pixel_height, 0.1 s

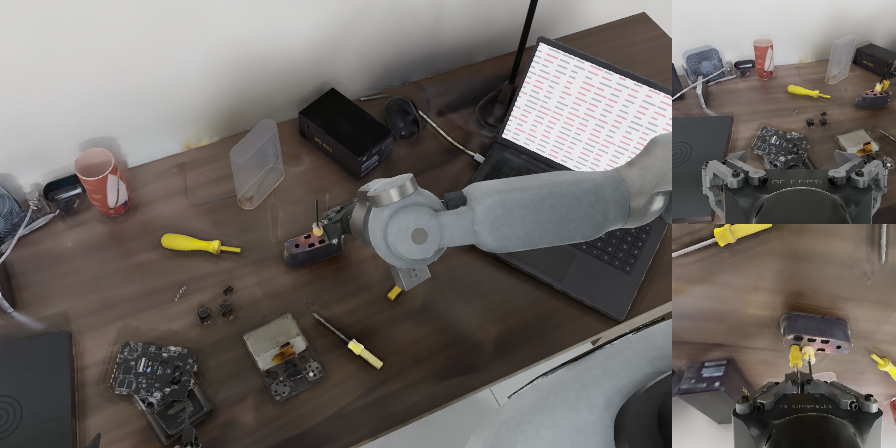R -12 886 565, -35 77 54, -84 0 -54, 3. L -229 801 215, -14 60 79, 98 0 18, 102. Camera 971, 0 85 53, 100 0 0

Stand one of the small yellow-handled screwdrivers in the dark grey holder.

R328219075500500500497
